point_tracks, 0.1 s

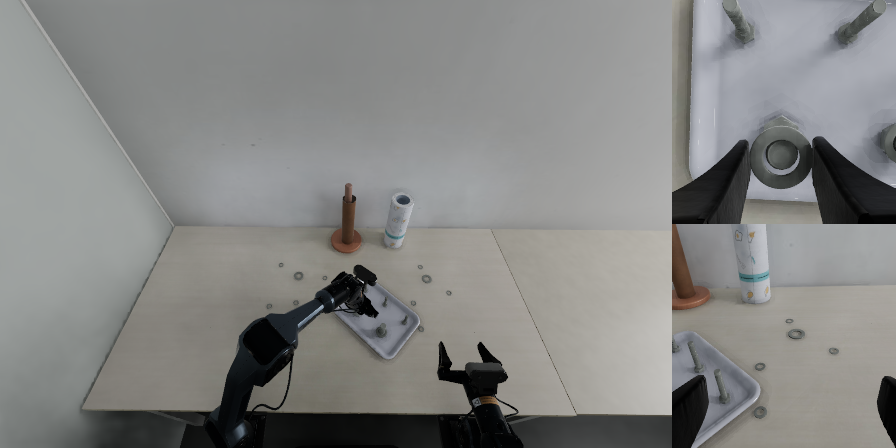R 335 331 743, 1 -57 82, 100 3 1, 100. L 73 263 924, 20 44 88, 77 48 -42, 36. Camera 952, 0 -66 -75
0: (480.7, 396.9, 0.645)
1: (439.5, 347.7, 0.743)
2: (484.2, 348.7, 0.744)
10: (352.7, 295.7, 0.819)
11: (365.0, 308.5, 0.912)
12: (351.3, 298.3, 0.936)

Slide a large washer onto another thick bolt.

10: (352.6, 296.5, 0.823)
11: (364.3, 308.8, 0.918)
12: (351.8, 299.4, 0.939)
